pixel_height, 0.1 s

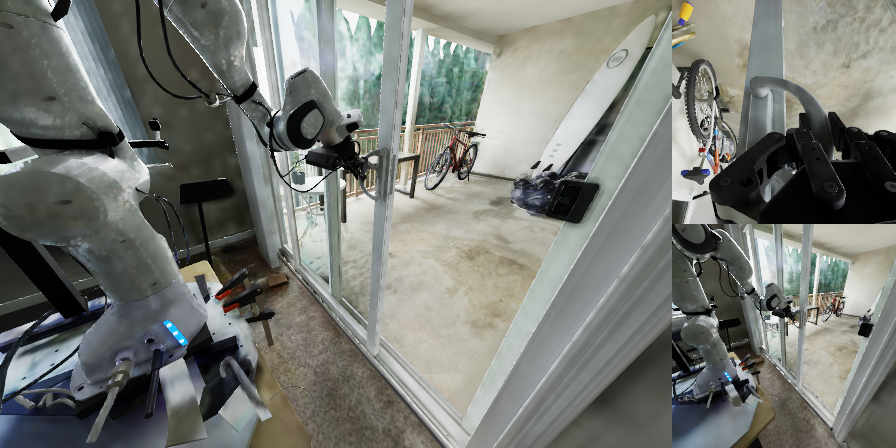R 77 183 712, 47 79 39, -63 -1 78, 25. Camera 437, -1 45 89, 100 3 0

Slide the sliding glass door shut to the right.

R376181251499509499475
